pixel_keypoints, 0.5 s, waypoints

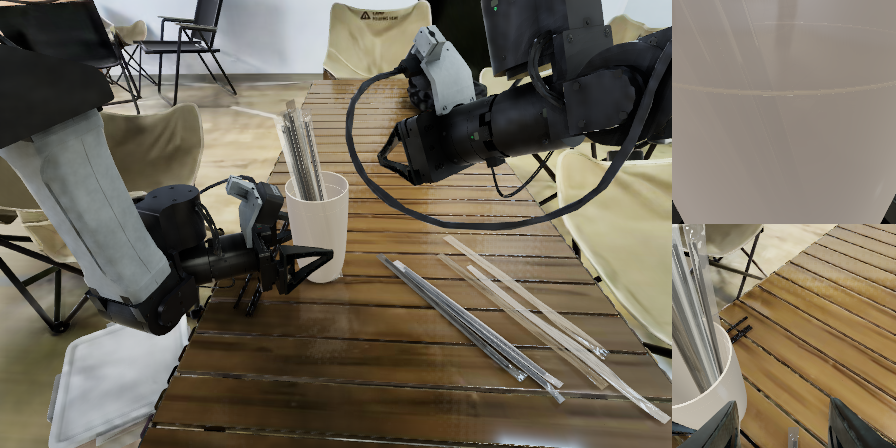R 79 -88 427, -51 -1 86, 80 -37 47, 45. L -33 22 507, 92 -18 36, 40 52 -75, 77. Camera 387, -2 -81 -59

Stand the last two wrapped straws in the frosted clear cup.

R640326538562443532603417528 L392549500489550504467498496
